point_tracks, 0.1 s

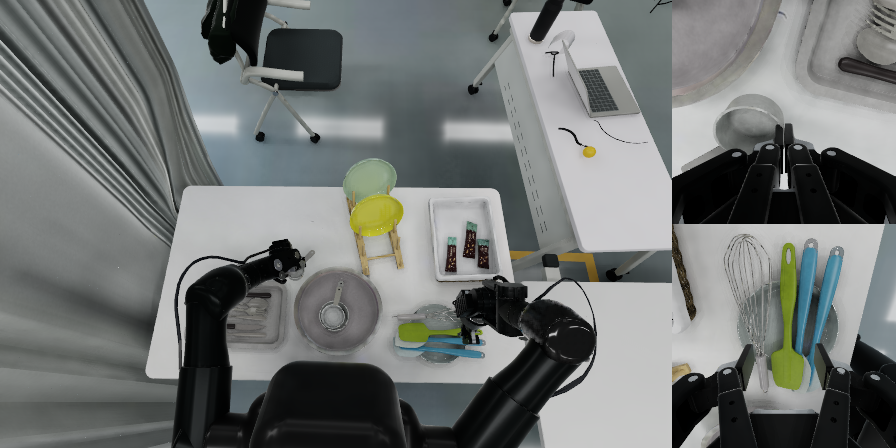R 346 276 1092, 1 42 91, 1 91 -42, 60. L -152 145 1196, -4 27 96, -98 20 -10, 4. Camera 1268, -1 -41 -91
0: (473.4, 313.9, 0.983)
1: (458.0, 308.5, 1.109)
2: (462.0, 337.5, 1.076)
10: (282.5, 264.8, 1.080)
11: (282.2, 272.2, 1.194)
12: (289.9, 270.5, 1.197)

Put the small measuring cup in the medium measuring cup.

0: (473.5, 313.8, 0.983)
1: (458.1, 308.4, 1.109)
2: (462.0, 337.5, 1.076)
10: (288.3, 267.6, 1.065)
11: (290.4, 275.3, 1.179)
12: (297.0, 275.8, 1.178)
